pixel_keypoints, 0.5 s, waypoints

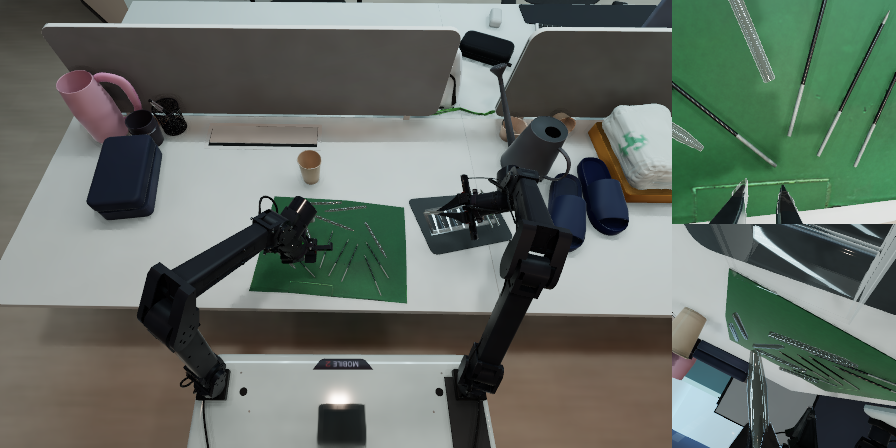R 286 -32 996, -79 15 59, 15 99 -5, 8. L -77 88 957, 21 34 92, 98 -5 -21, 17. Camera 958, 0 -49 -87

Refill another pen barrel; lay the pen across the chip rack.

R662447502619468514623476519 L467531515475544526461556507
